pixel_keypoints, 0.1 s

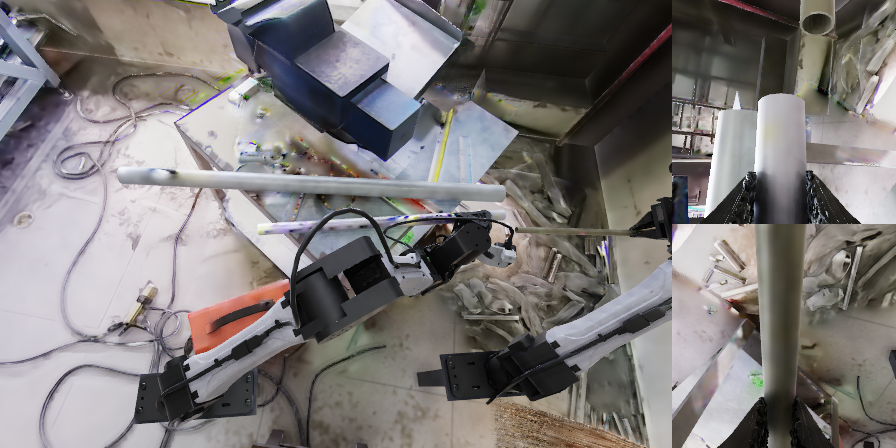R 669 18 768, -17 25 95, -1 97 -25, 14. L 330 -13 774, 66 -50 56, 0 74 67, 25. Camera 699, 3 -42 -90

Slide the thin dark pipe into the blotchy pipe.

R858491500798505498799518502 L623548482648512473651503494
